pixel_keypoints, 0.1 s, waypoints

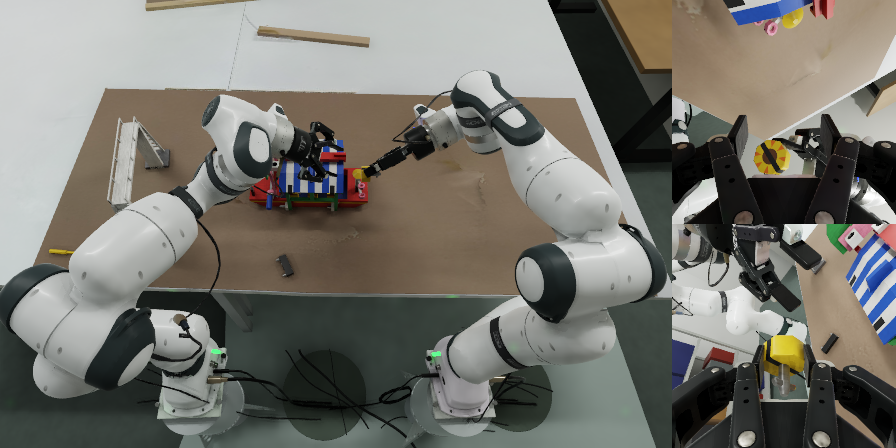R 81 -129 993, -86 49 13, 5 -17 98, 38. L 1 -155 1010, 71 19 68, 24 -97 2, 64. Camera 1126, 2 -46 -89

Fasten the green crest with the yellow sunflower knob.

R572390534527414545527415507 L468381496509383493501427494
